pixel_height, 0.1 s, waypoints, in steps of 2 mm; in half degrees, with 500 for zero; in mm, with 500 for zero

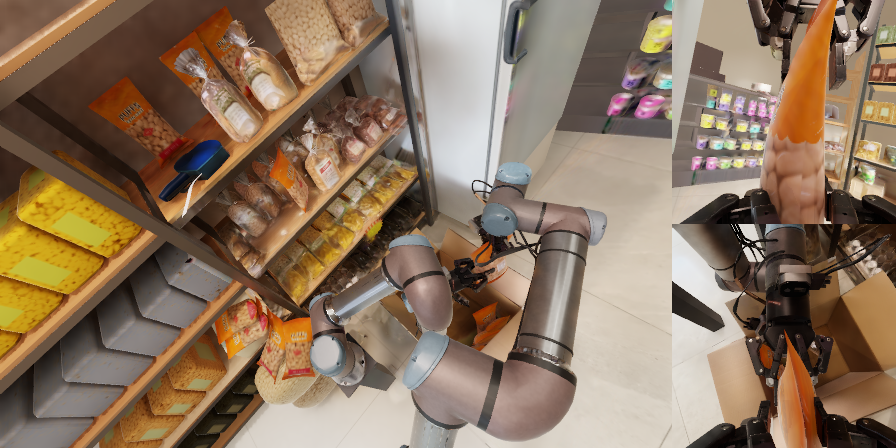R 193 922 430, -15 97 -19, -31 13 94, 41. L 192 1027 422, 95 0 32, 31 -19 -93, 42. Camera 1802, -29 78 56, 94 35 0

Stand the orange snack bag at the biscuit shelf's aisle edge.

R490250440500500500509 L488266388500500500499
